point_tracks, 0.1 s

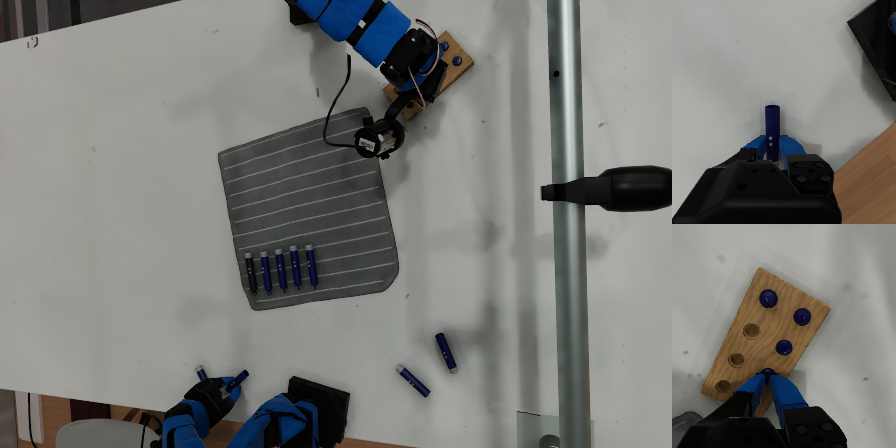R 131 -181 620, 35 -5 94, 87 39 -30, 5. L -171 283 776, 32 -6 94, 66 73 -18, 11. Camera 665, -34 6 -94
0: (416.0, 66.9, 0.507)
1: (423.9, 88.2, 0.623)
2: (440.9, 93.7, 0.616)
10: (192.1, 423.4, 0.663)
11: (241.6, 397.4, 0.773)
12: (230.2, 382.7, 0.779)

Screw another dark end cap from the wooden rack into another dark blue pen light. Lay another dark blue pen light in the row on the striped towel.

0: (415.6, 66.3, 0.505)
1: (425.3, 88.3, 0.621)
2: (439.0, 92.7, 0.614)
10: (188.6, 424.3, 0.658)
11: (237.4, 395.6, 0.769)
12: (230.3, 386.0, 0.773)
